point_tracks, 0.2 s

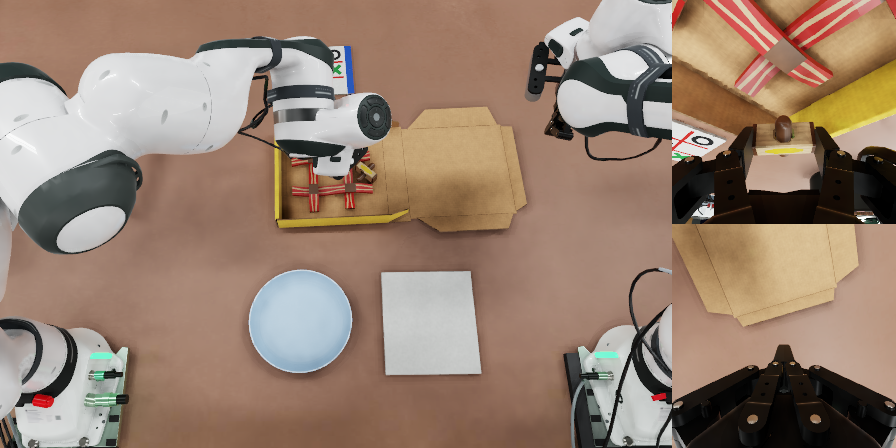R 405 -176 978, 3 34 94, 24 -92 32, 0. L -86 -190 1115, -42 -7 90, -67 70 -26, 52. Camera 1032, -1 -36 -93
0: (578.4, 92.8, 0.865)
1: (552.0, 134.4, 0.975)
2: (553.1, 125.2, 0.981)
10: (317.6, 130.1, 1.007)
11: (283.9, 146.1, 1.106)
12: (307.1, 124.1, 1.125)

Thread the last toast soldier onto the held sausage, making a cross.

0: (576.8, 92.6, 0.868)
1: (550.4, 134.4, 0.977)
2: (551.5, 125.2, 0.984)
10: (317.6, 130.6, 1.009)
11: (290.1, 140.6, 1.113)
12: (300.2, 131.1, 1.121)
